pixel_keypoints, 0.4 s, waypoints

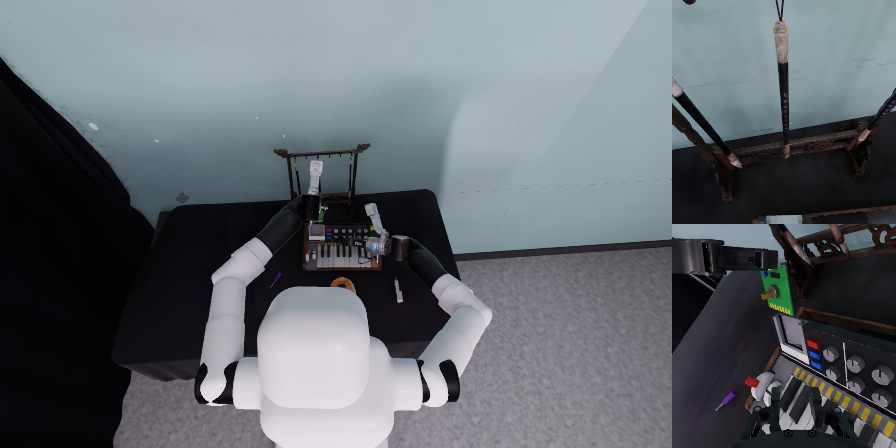R 14 60 1346, -79 -10 60, 61 -4 79, 29. L -77 -68 1352, 2 -8 100, 100 8 -1, 36. Camera 1257, -1 -57 -82

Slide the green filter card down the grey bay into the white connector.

R530529500499524497508522503 L479474509483472508478472507
